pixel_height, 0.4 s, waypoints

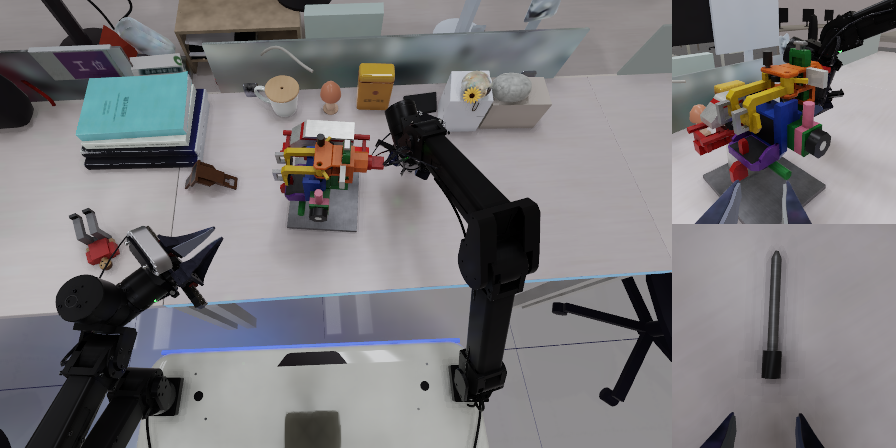R 195 725 469, 22 89 40, 87 0 -50, 31. L -198 545 205, 74 -1 67, 67 1 -74, 22. Camera 793, 1 92 39, 100 -1 0

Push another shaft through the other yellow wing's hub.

R410167017501500499499 L212237249500500500501
